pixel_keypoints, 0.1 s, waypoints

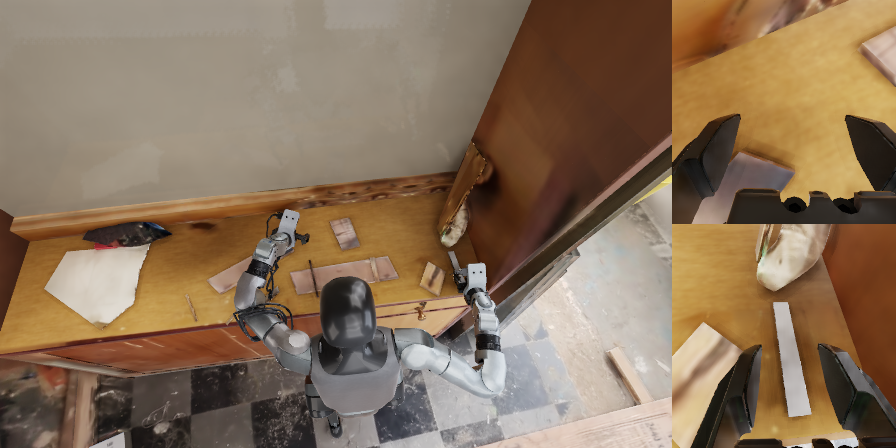R 397 149 1094, -2 -49 87, 100 -4 0, 41. L -134 29 1165, 23 -20 95, 95 28 -17, 80. Camera 1907, -2 -48 -88

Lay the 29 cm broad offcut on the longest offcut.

R640609500614571500637570500 L426527488458533485430512494
